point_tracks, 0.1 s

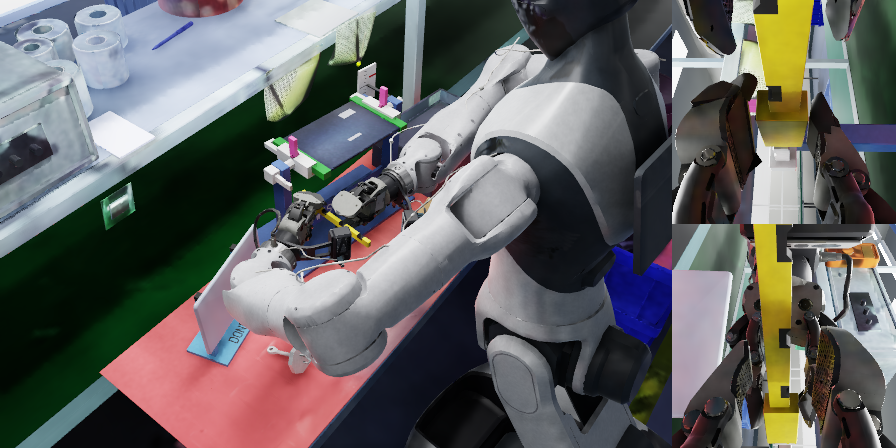R 9 -9 1220, -71 48 -51, 1 -72 -70, 36. L -46 -39 1255, 40 -64 66, 0 72 70, 27. Camera 1140, 0 -72 -69
0: (382.5, 191.1, 1.281)
1: (340.4, 229.8, 1.240)
2: (340.8, 208.8, 1.201)
10: (285.8, 244.7, 1.176)
11: (313.2, 213.3, 1.271)
12: (312.5, 195.7, 1.238)

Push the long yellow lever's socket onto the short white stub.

0: (384.4, 190.3, 1.284)
1: (342.5, 229.1, 1.244)
2: (342.9, 208.2, 1.204)
10: (284.8, 243.8, 1.177)
11: (312.1, 209.5, 1.266)
12: (311.6, 198.2, 1.245)
